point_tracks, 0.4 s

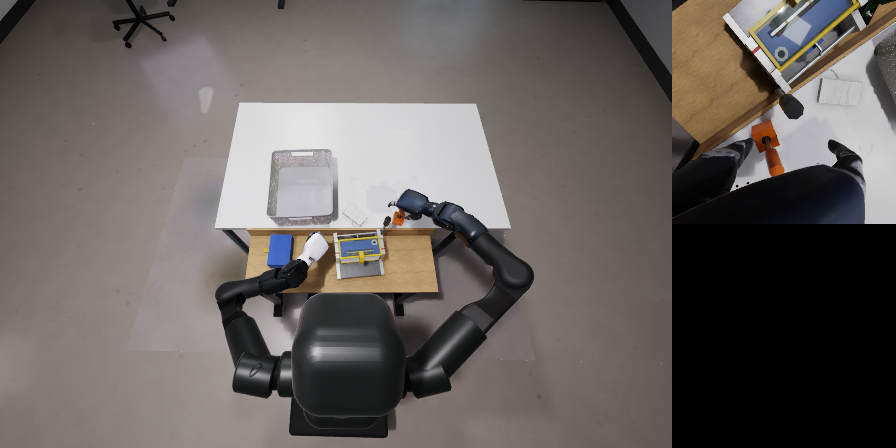R 235 -43 987, -18 33 93, -82 -57 4, 67, tips -17 83 170, -18 165 178, -22 93 113, -40 97 114, -58 100 109. L -81 82 1074, -30 -17 94, 82 -54 17, 40, tips -12 104 157, -12 168 164, 3 107 105, 22 112 108, 41 115 108. Camera 1116, 1 -40 -92
0: (413.5, 199.2, 0.876)
1: (408.7, 219.2, 0.985)
2: (389.3, 205.9, 0.989)
3: (-0.017, 0.083, 0.170)
4: (-0.018, 0.165, 0.178)
5: (-0.022, 0.093, 0.113)
6: (-0.040, 0.097, 0.114)
7: (-0.058, 0.100, 0.109)
10: (323.7, 252.3, 0.961)
11: (322.1, 240.2, 1.079)
12: (309.7, 248.4, 1.069)
13: (-0.012, 0.104, 0.157)
14: (-0.012, 0.168, 0.164)
15: (0.003, 0.107, 0.105)
16: (0.022, 0.112, 0.108)
17: (0.041, 0.115, 0.108)

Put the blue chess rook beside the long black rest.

0: (413.5, 199.2, 0.876)
1: (409.4, 219.6, 0.985)
2: (388.7, 205.5, 0.989)
3: (-0.017, 0.084, 0.169)
10: (321.5, 262.6, 1.007)
11: (314.8, 254.8, 1.121)
12: (311.0, 257.7, 1.117)
